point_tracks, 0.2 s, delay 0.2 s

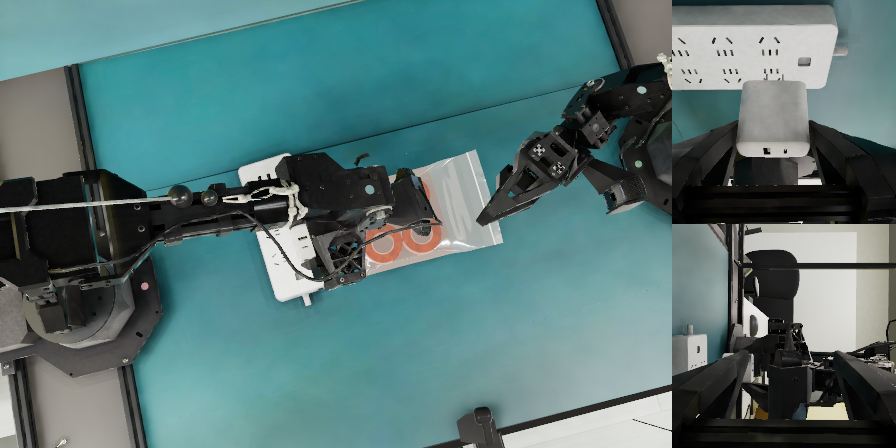R 192 -12 798, -70 70 -12, -1 -18 -98, 60. L -41 26 876, -39 30 87, 29 94 -19, 47. Camera 980, -1 -20 -98
0: (556.9, 146.8, 0.813)
1: (485.5, 220.0, 0.838)
2: (500.3, 207.1, 0.759)
10: (340.4, 215.6, 0.771)
11: (312.4, 266.7, 0.870)
12: (298.3, 219.9, 0.882)

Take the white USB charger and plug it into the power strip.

0: (556.9, 146.9, 0.813)
1: (485.4, 220.2, 0.838)
2: (500.4, 206.9, 0.759)
10: (339.4, 215.9, 0.792)
11: (304.9, 250.7, 0.893)
12: (300.3, 235.7, 0.897)
